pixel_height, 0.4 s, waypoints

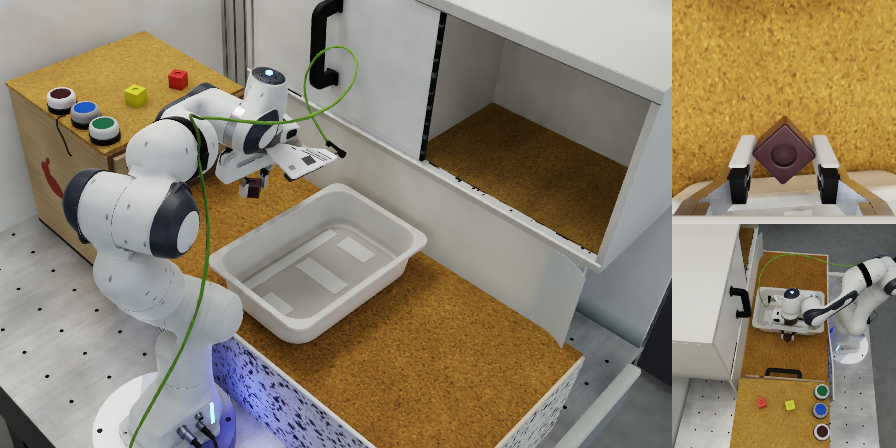R -127 1116 1450, -12 98 13, 74 0 67, 45. Camera 1254, 3 64 77, 100 -5 0

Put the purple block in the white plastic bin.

R290211137500500500455
